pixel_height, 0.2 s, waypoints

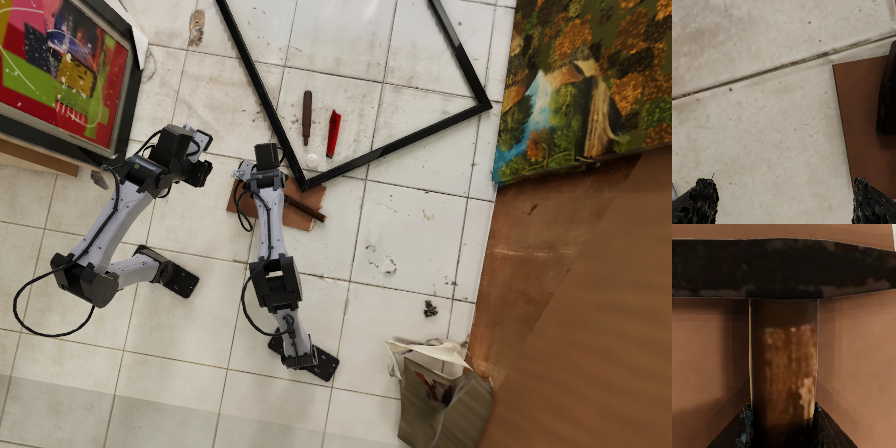R -193 1281 219, -19 98 10, 48 0 88, 23. L -352 1148 258, 15 94 29, 90 0 -45, 58. Camera 1302, 0 100 9, 100 0 0

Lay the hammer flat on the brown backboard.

R268189021500498501477 L199164154500500500501
